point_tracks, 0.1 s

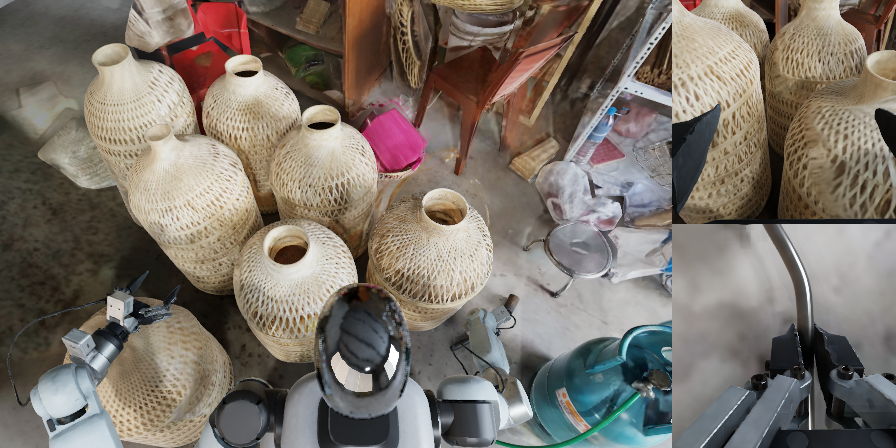R 640 415 1611, 49 26 83, 43 76 -49, 10. L -419 133 970, 35 -63 69, 93 30 -20, 92. Camera 1614, -1 -53 -85
0: (489.5, 325.3, 1.511)
1: (492.1, 323.5, 1.618)
2: (496.8, 330.0, 1.604)
10: (128.6, 317.9, 0.887)
11: (183.4, 286.4, 0.959)
12: (144.3, 271.3, 0.981)

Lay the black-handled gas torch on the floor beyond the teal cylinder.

0: (490.1, 324.8, 1.510)
1: (493.5, 324.0, 1.614)
2: (496.6, 328.4, 1.605)
